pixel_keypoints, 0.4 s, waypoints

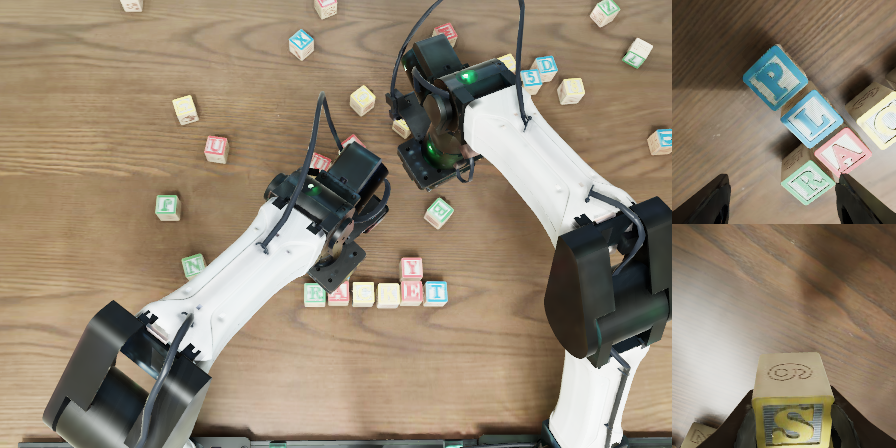R 134 -73 894, -4 26 96, 87 -46 16, 30. L -17 46 844, 3 24 97, 73 66 -18, 50. Camera 900, 3 -32 -95

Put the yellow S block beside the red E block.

R603482427567516439591508436 L400508482443542491390521482
